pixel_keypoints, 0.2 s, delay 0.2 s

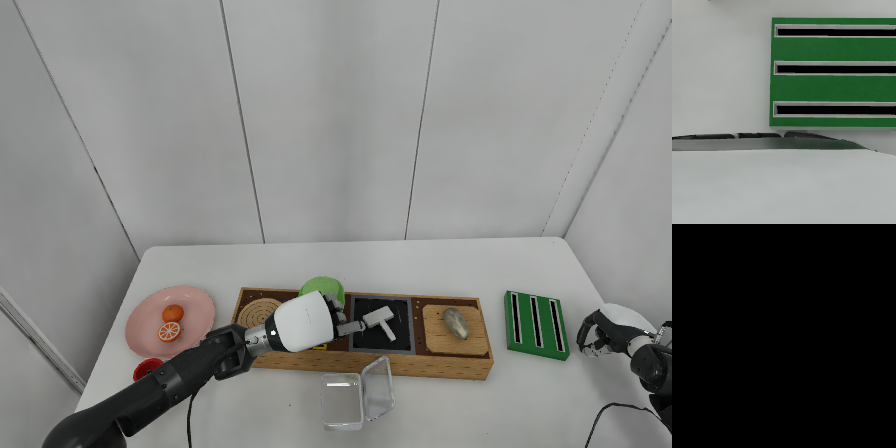R 523 261 873, -52 54 67, 24 -66 71, 0, tips -55 142 169, -50 164 163, -41 122 106, -58 127 97, -85 124 93. L 27 199 766, 63 17 76, 74 -41 -52, 32, tips -5 126 186, -6 178 181, 5 124 115, 24 129 113, 45 130 116. Camera 834, -1 -74 -68

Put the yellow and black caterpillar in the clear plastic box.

R800650501744686503743678498t500500500i500500500 L452671517499667531479666524t500500500i500500500
